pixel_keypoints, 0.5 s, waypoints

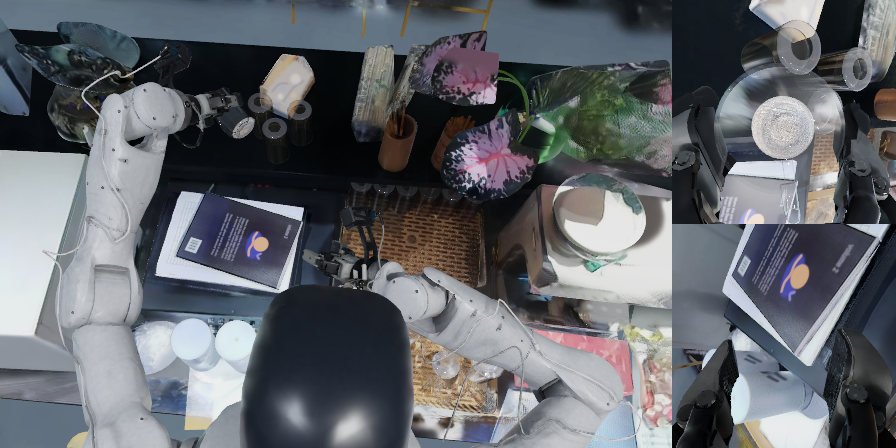R -38 59 1072, -73 -28 62, 66 -3 75, 59. L -232 -244 1113, 40 -25 88, 86 -22 -45, 69. Camera 1276, 2 -43 -90

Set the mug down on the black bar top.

R505630503457618536487615517 L369350543398335560377340530
